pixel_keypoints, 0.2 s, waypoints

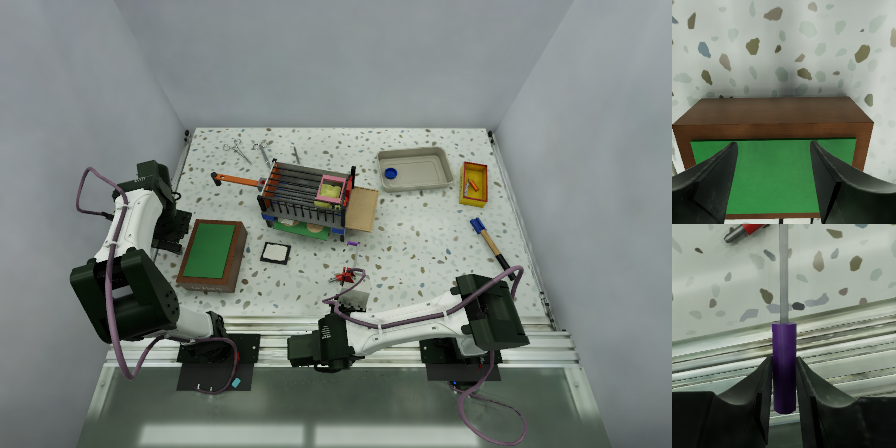R 22 233 759, 9 -18 98, 98 18 -5, 18. L -413 47 828, -38 43 82, 7 -87 49, 57. Camera 860, 0 -49 -87

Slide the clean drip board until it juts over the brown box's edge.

R513669531513633527521636527 L344497500350509498342544503
